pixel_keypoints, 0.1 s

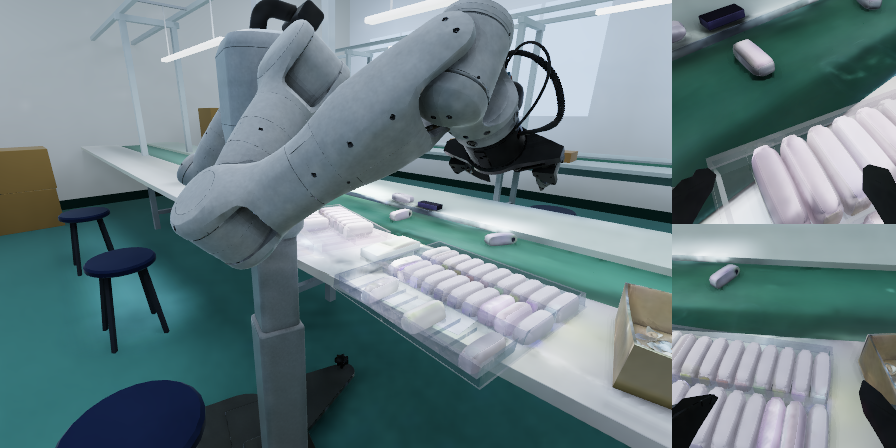R 275 -68 531, 58 35 73, 72 21 -67, 82. L -75 -171 1279, 80 55 23, 4 33 -94, 82. Camera 395, 0 -95 -31

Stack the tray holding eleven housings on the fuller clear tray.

R658374505655432481697440532 L454404500480434515480430486
